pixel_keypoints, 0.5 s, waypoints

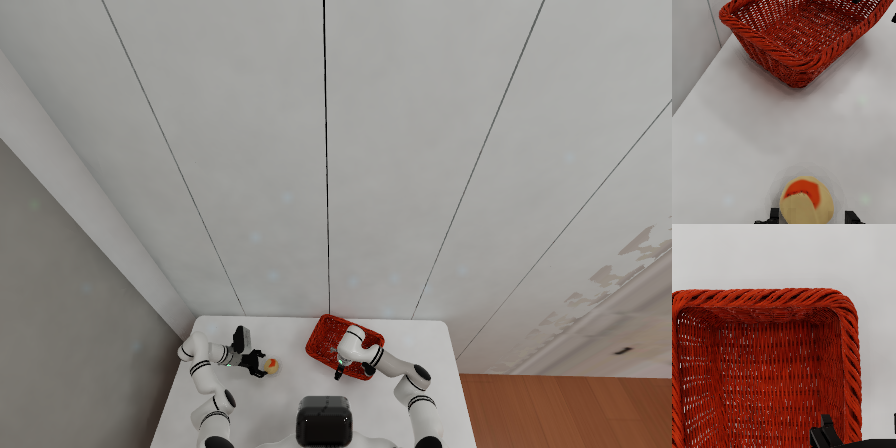R 18 545 1146, -9 62 78, -38 70 -61, 58. L -288 552 1188, 47 50 73, 26 71 -65, 62. Camera 1320, 1 -69 -73

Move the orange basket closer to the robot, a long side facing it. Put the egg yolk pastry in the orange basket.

R507704520508705515501730521 L413704522434727521432696520
